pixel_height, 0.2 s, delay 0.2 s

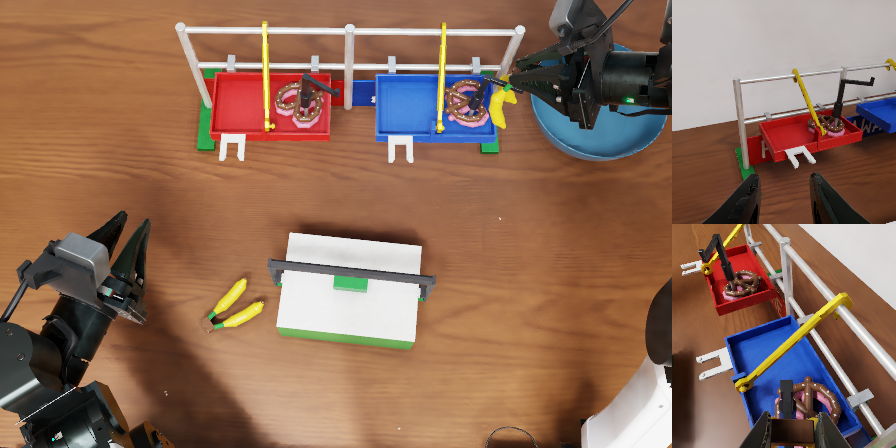R 218 670 425, -81 47 35, 43 8 90, 20. L -223 662 231, 36 3 93, 93 0 -36, 24. Camera 901, -1 94 33, 100 1 0

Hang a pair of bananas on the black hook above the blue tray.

R521079230504500499487 L133227239500500500501
